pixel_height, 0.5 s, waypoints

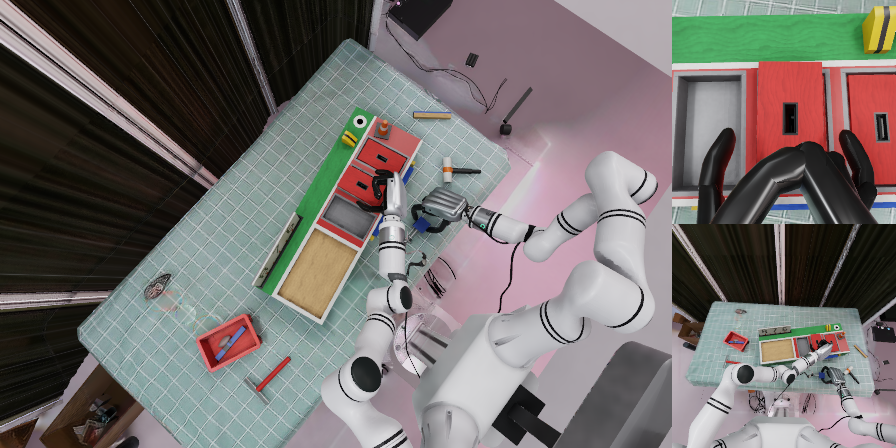R 229 1097 168, -52 68 -52, -72 -2 69, 35, tips -24 90 124, -43 116 151, -31 77 82, -45 76 74, -65 69 67. L 73 983 241, -43 87 25, 51 0 86, 84, tips 26 78 135, 43 150 147, 39 79 96, 49 70 65, 58 73 48. Camera 1123, -1 99 15, 100 1 0

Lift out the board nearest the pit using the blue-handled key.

R423226011499499499465t500500500i500499500l500500500 L369189139500500500505t500500500i500499500r500500500
